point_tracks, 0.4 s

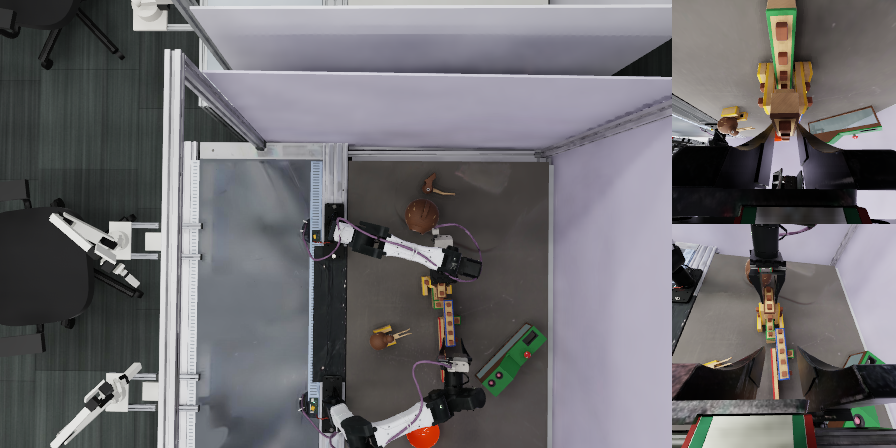R 369 372 1779, 7 -94 33, 99 3 -13, 50. L 348 191 1867, 5 26 96, 100 -6 -3, 31. Camera 2009, -3 -2 -100
0: (452.7, 380.9, 1.739)
1: (441.6, 341.1, 1.783)
2: (464.0, 342.3, 1.774)
10: (446.1, 275.5, 1.751)
11: (448.7, 281.3, 1.866)
12: (433.3, 282.2, 1.868)

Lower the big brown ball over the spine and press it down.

0: (448.9, 363.8, 1.804)
1: (434.7, 326.4, 1.840)
2: (456.2, 325.6, 1.838)
10: (446.2, 275.5, 1.751)
11: (444.0, 281.6, 1.867)
12: (438.0, 281.9, 1.867)
